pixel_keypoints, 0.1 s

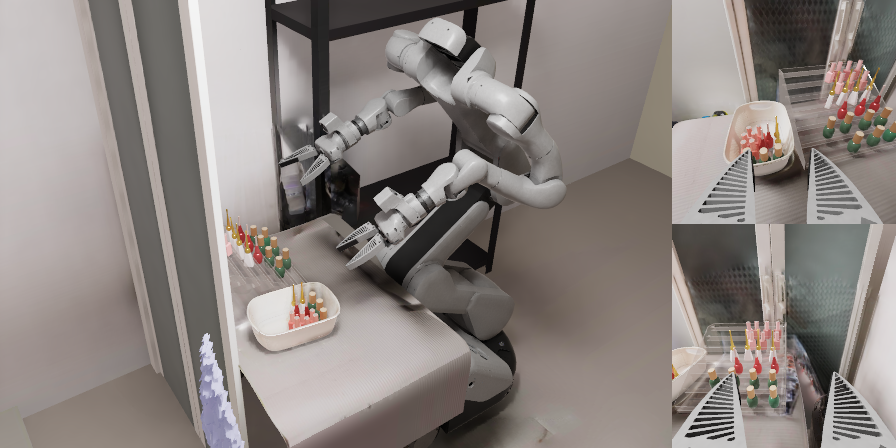R -131 -156 2085, -79 57 -22, -53 -46 71, 119. L 29 84 1829, -80 59 9, -29 -53 80, 73. Camera 1272, 0 -83 -56

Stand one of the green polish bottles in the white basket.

L527506506489532508493556515
